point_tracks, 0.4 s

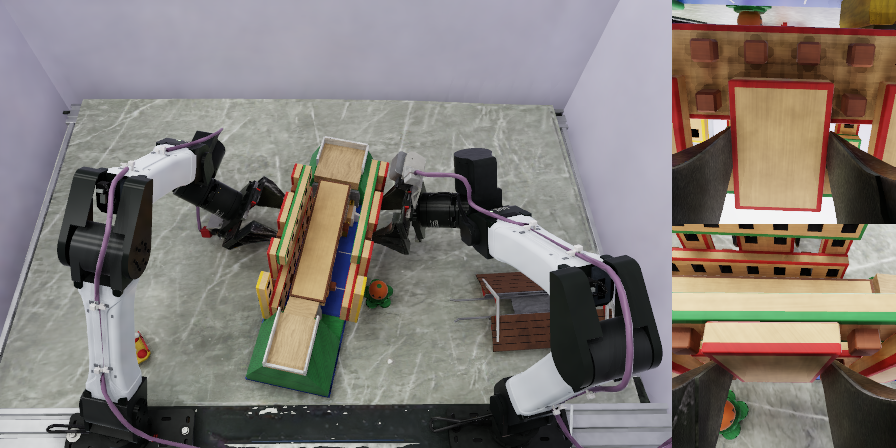R 68 -6 969, -94 -3 35, 21 -85 49, 63. L -91 -1 1011, 80 45 39, 21 -83 52, 64. Camera 974, 3 -52 -85
0: (444.2, 222.5, 0.927)
1: (370.7, 241.4, 0.949)
2: (379.0, 200.9, 0.990)
10: (227.7, 192.3, 0.964)
11: (291.6, 204.7, 1.033)
12: (279.9, 242.8, 0.989)

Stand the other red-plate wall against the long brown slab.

0: (436.3, 228.4, 0.938)
1: (366.1, 237.7, 0.970)
2: (370.5, 217.5, 0.992)
10: (227.7, 192.4, 0.964)
11: (288.9, 213.6, 1.022)
12: (282.9, 233.3, 1.000)
